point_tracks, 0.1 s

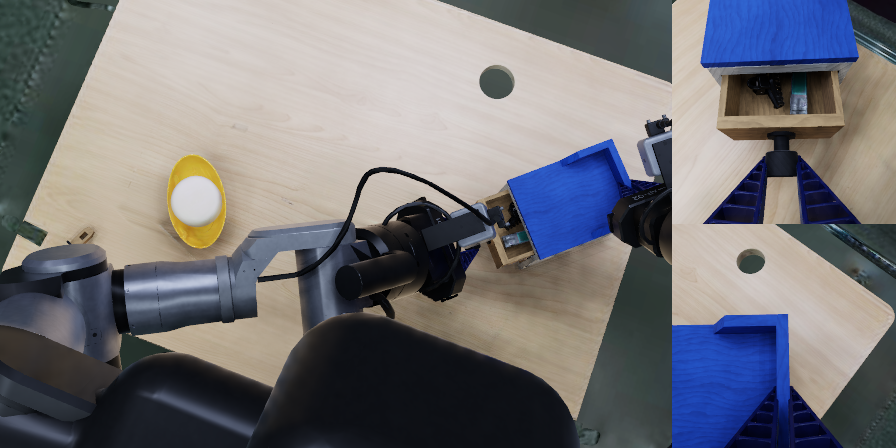R 357 -48 1106, -21 -40 89, 94 -35 6, 9. L 170 23 1147, 67 -13 73, 34 93 -15, 24. Camera 1226, 0 -16 -99
0: (679.9, 224.5, 0.999)
1: (615.4, 189.1, 1.105)
2: (637.1, 180.9, 1.107)
10: (412.3, 256.2, 1.059)
11: (475.7, 257.7, 1.143)
12: (463.2, 225.7, 1.150)

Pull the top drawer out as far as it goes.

0: (681.7, 224.5, 0.999)
1: (621.0, 187.7, 1.105)
2: (635.9, 182.1, 1.107)
10: (394.4, 263.9, 1.060)
11: (455.4, 256.3, 1.146)
12: (449.8, 241.7, 1.149)
